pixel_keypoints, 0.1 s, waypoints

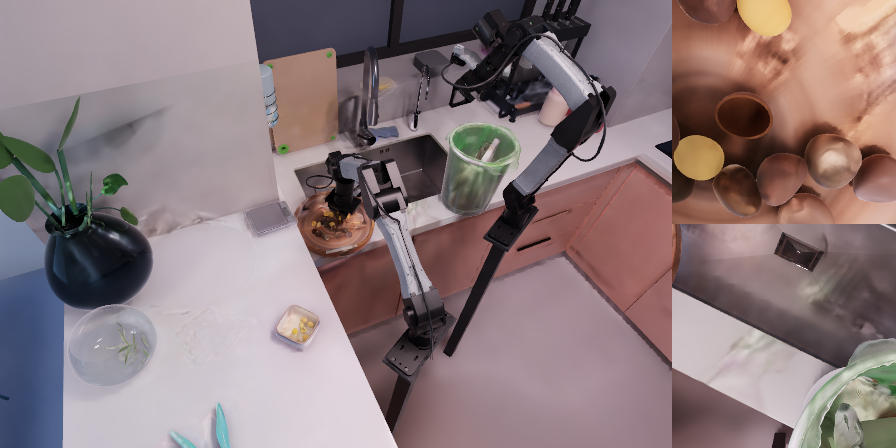R 357 -364 1171, -36 34 87, 65 -57 50, 98. L 19 -24 1389, -5 60 80, 85 44 -27, 17. Camera 969, 0 -65 -76

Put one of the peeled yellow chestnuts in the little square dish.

R654266500 L506449452506486460499483455
